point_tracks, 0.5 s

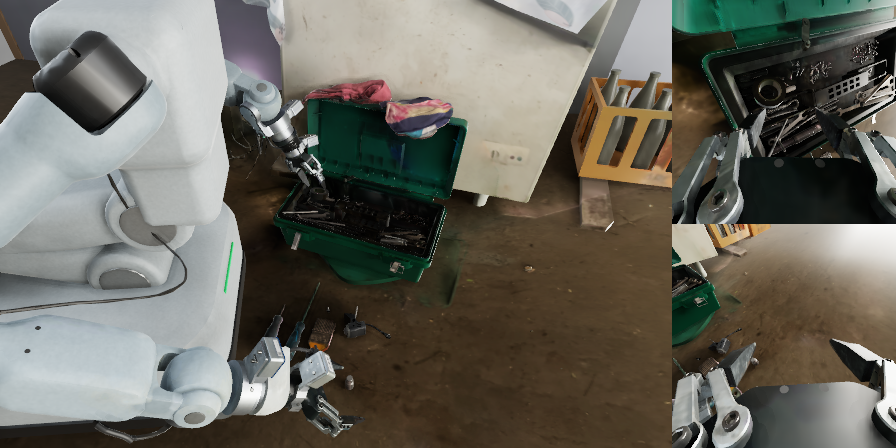R 31 302 762, 76 28 59, 33 61 -72, 101. L -59 -113 1249, 42 66 62, 71 18 -68, 69. Camera 953, 0 -75 -66
0: (298.9, 389.5, 0.691)
1: (341.6, 363.9, 0.806)
2: (366.2, 425.0, 0.719)
10: (296.0, 154.1, 1.175)
11: (326.3, 187.1, 1.219)
12: (305.6, 183.6, 1.280)

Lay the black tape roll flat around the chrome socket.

10: (296.2, 157.0, 1.177)
11: (326.9, 186.5, 1.237)
12: (305.9, 179.2, 1.294)
